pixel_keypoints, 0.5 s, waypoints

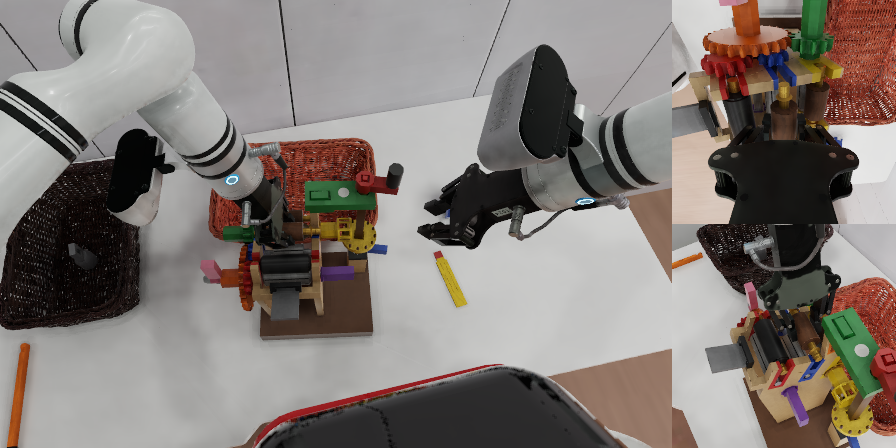R 111 -6 510, -51 23 83, 31 -85 42, 25. L -68 6 610, 26 42 87, -4 -89 45, 26. Camera 792, 0 -45 -89

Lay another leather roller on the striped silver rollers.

R690444501594520499604465502 L411446517449491512449531516
